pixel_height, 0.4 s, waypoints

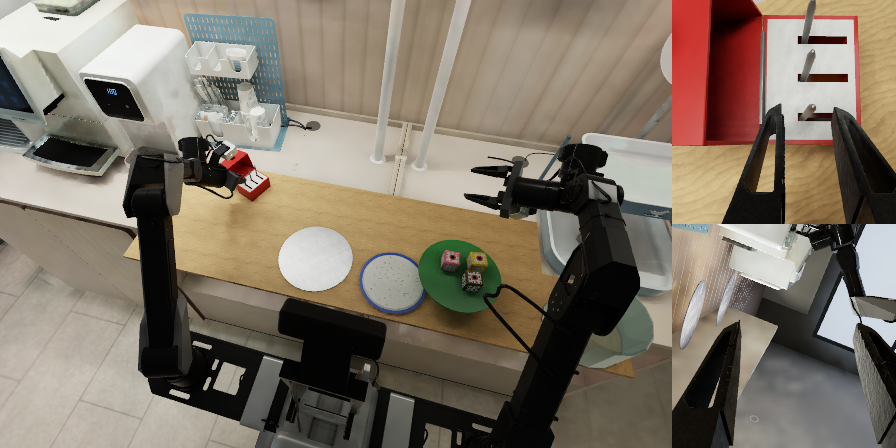R 294 560 504, -82 30 48, -38 34 -86, 55. L -290 788 730, 43 71 56, 79 0 -61, 22. Camera 904, 0 82 58, 100 0 0

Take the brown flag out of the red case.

R474183344500500500501 L243179107501498498499
